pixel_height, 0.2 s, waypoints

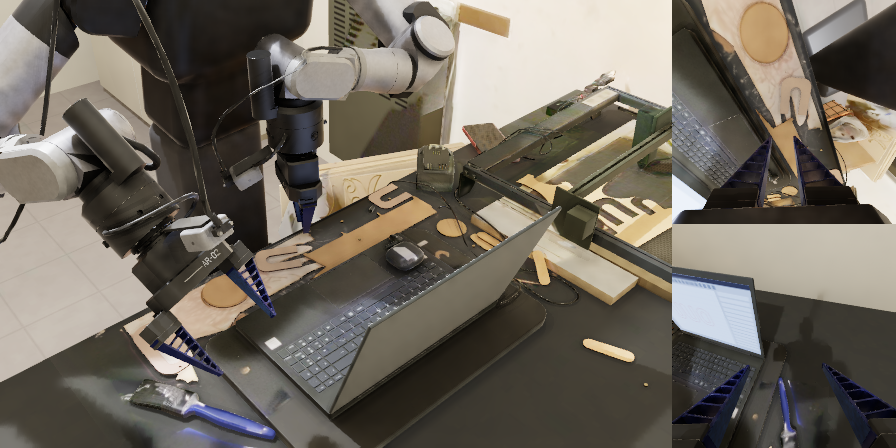R -107 603 580, 70 60 -39, -50 2 -86, 103. L -57 716 956, -2 100 -4, -32 3 95, 34. Camera 809, 0 60 80, 100 0 0

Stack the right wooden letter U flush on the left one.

L281246053505511498499
